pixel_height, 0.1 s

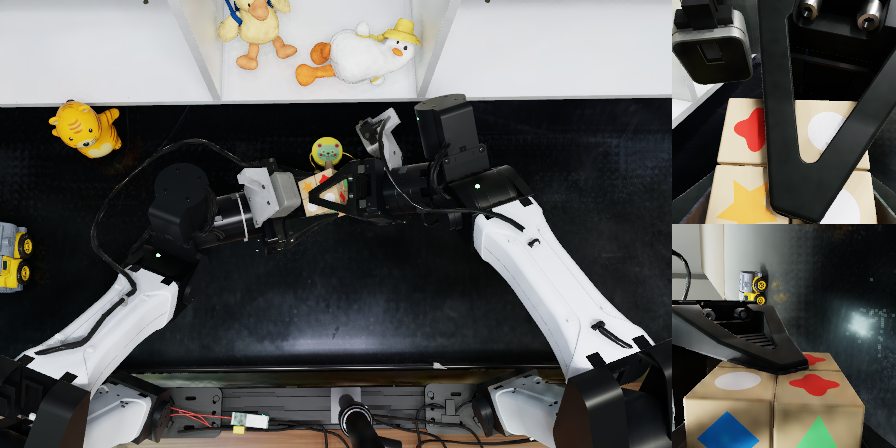R 1 704 205, -90 45 1, 44 89 10, 49. L -2 704 208, 95 14 27, 27 -1 -96, 49. Camera 881, 2 97 24, 100 -2 0

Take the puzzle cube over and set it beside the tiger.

R327199178500500500529 L324199176500500500458
